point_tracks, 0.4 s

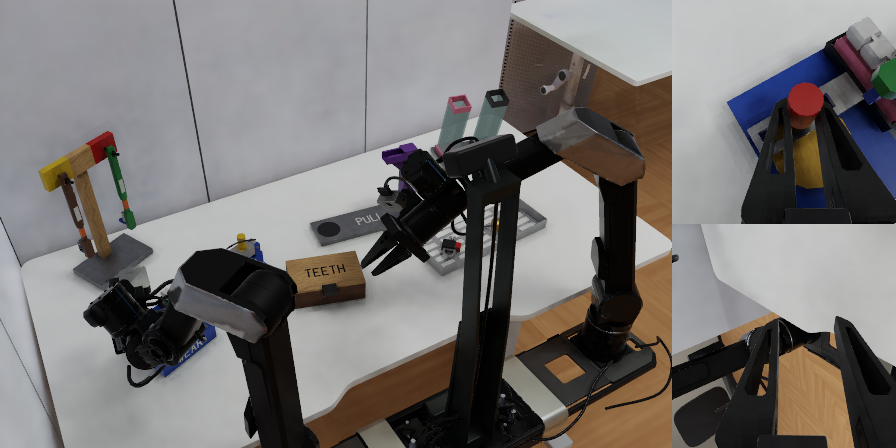R 63 70 1142, -74 65 20, 58 45 69, 33. L -318 162 1137, -27 -8 96, 94 -23 24, 17. Camera 922, -1 -76 -65
0: (427.3, 219.4, 1.119)
1: (364.7, 259.1, 1.124)
2: (381.6, 271.7, 1.161)
10: (147.2, 337.1, 1.022)
11: (158.4, 317.4, 1.142)
12: (136.2, 323.2, 1.133)

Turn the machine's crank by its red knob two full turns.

0: (427.3, 219.4, 1.119)
1: (364.6, 258.9, 1.124)
2: (381.7, 271.8, 1.161)
10: (144.6, 348.9, 1.003)
11: (153.5, 328.4, 1.122)
12: (134.5, 333.5, 1.114)
